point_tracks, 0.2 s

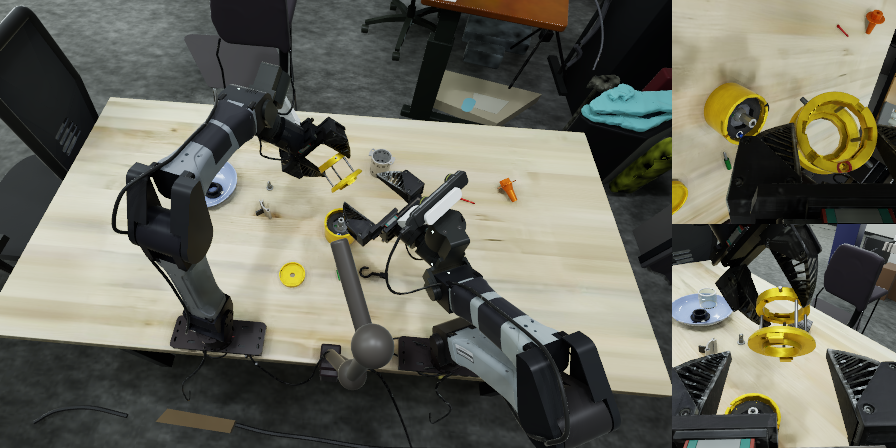R 62 -69 770, -67 -63 39, 74 -64 23, 92. L -9 -143 821, 70 27 66, 70 -44 -56, 72. Camera 846, 2 -50 -87
0: (408.3, 227.3, 0.723)
1: (346.0, 207.6, 0.757)
2: (384.4, 174.7, 0.783)
10: (289.9, 137.5, 0.742)
11: (346.7, 148.8, 0.795)
12: (318.2, 170.9, 0.847)

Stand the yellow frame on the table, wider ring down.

0: (408.4, 227.1, 0.722)
1: (345.9, 207.4, 0.755)
2: (384.7, 174.1, 0.781)
10: (287.7, 144.0, 0.752)
11: (333.1, 160.2, 0.830)
12: (316.0, 166.7, 0.859)
